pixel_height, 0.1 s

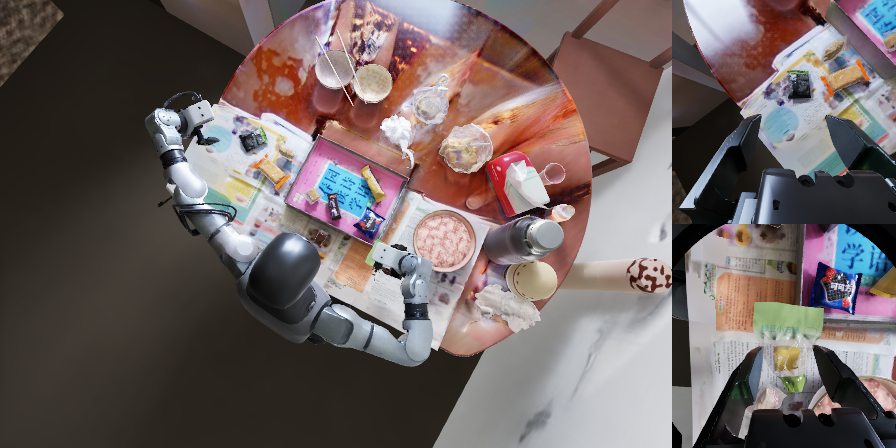R 148 1246 58, -35 92 19, 41 -3 91, 55. L -341 1166 411, 49 84 22, 37 3 -93, 72. Camera 1320, 0 99 12, 100 0 0

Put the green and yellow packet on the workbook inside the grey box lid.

R384239072512520514496 L212128154500500500501
